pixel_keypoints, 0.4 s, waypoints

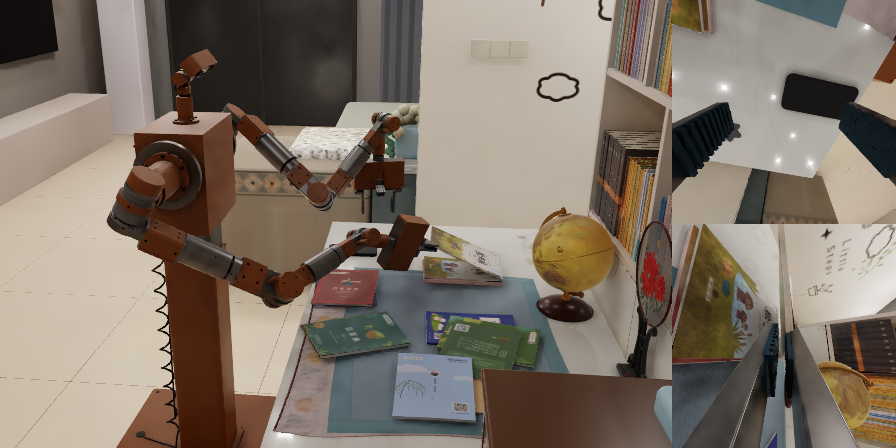R 281 65 2045, 80 9 59, 37 -85 -37, 5. L 133 -50 2250, 1 94 35, -99 5 -13, 88. Base. Head 0 52. Camera 877, 0 -94 -34

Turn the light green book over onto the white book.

R564535503591549505598531502 L542423500526478500557476500 B500500500 E500499
